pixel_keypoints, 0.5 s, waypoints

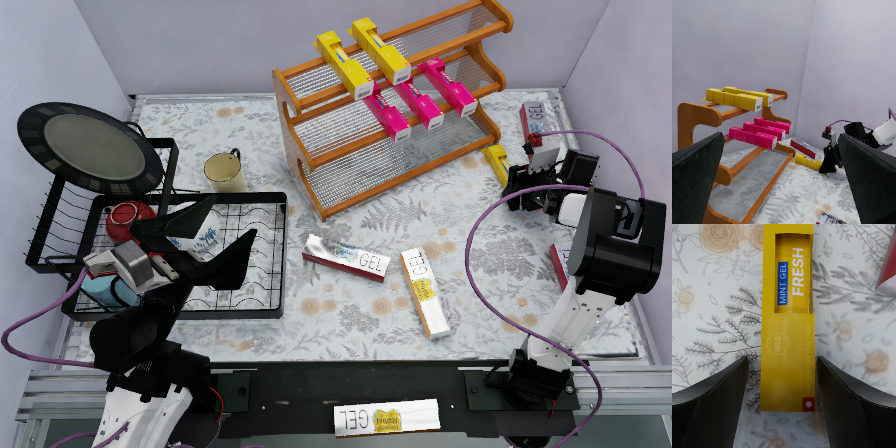R 412 -77 1102, -24 -38 89, 96 -25 15, 56. L -155 -9 680, 49 -85 -18, 71 52 -47, 91. Camera 941, -2 -50 -86

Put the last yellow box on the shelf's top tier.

R711475504662454503695440502 L354595500
